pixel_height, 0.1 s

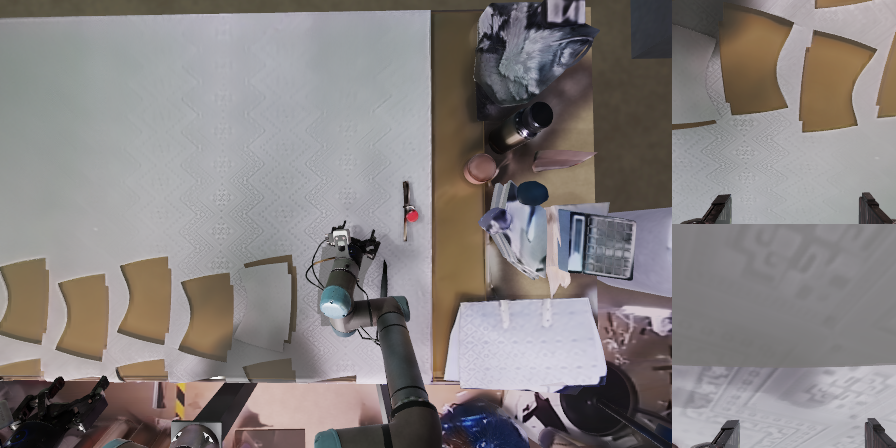R 36 1126 29, 23 71 67, -95 0 32, 87. L -538 726 -292, 0 88 48, -100 1 -2, 88. Camera 1150, -3 100 3, 100 3 0

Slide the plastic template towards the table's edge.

R359227017500500500501
